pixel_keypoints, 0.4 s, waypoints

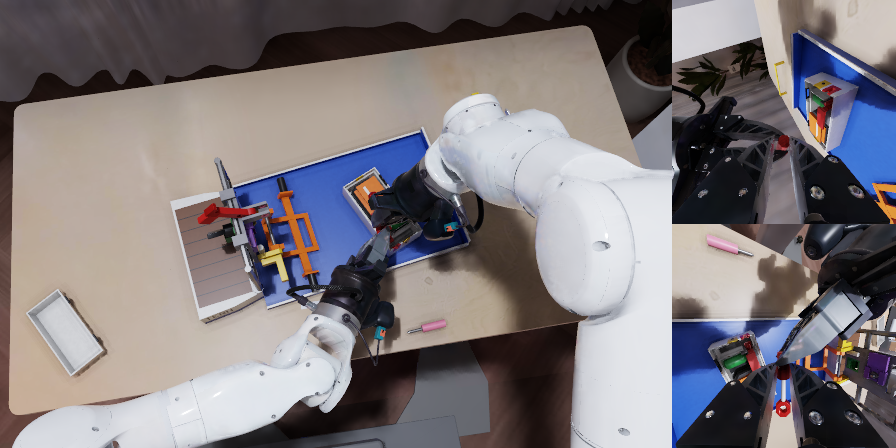R 73 -7 916, -42 41 81, -86 11 -50, 13. L 68 17 917, 43 -76 50, -42 32 85, 14. Camera 999, 0 -32 -95

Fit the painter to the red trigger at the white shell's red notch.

R584442500549493496539494503 L511606500535522507549509493
